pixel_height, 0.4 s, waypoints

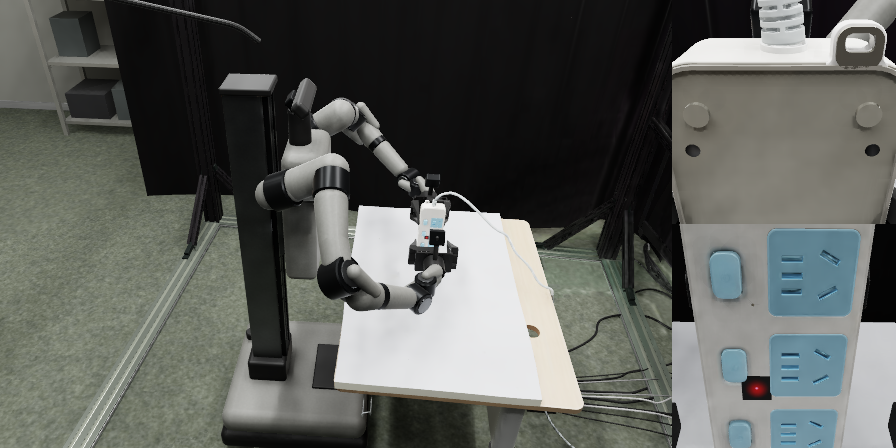R 278 951 1288, 8 0 100, 100 0 -8, 89. L 279 906 1334, -8 1 -100, -100 -2 8, 69. Base. Camera 1066, 0 56 83, 100 0 0

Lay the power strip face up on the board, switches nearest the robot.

R430236113501500501501 L431222160500500500480
